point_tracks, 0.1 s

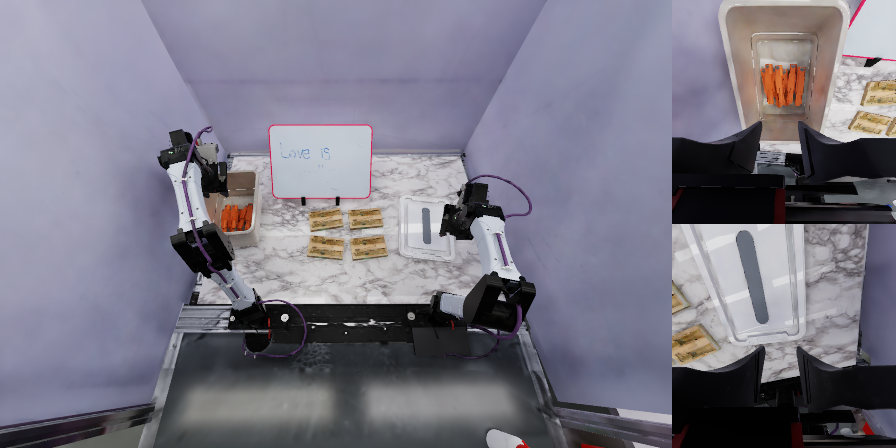R 399 34 923, 11 10 99, 97 20 -13, 51. L -403 -105 894, -5 8 100, 100 -7 5, 59. Camera 957, 0 -49 -87
0: (462.4, 231.1, 0.805)
1: (439.7, 231.5, 0.928)
2: (460.6, 235.8, 0.919)
10: (200.7, 184.9, 0.774)
11: (229.1, 192.3, 0.896)
12: (205.2, 193.8, 0.892)

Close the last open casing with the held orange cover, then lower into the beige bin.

0: (462.4, 231.1, 0.805)
1: (439.5, 231.5, 0.928)
2: (460.7, 235.8, 0.919)
10: (200.4, 185.4, 0.775)
11: (229.2, 193.1, 0.896)
12: (205.2, 194.7, 0.893)
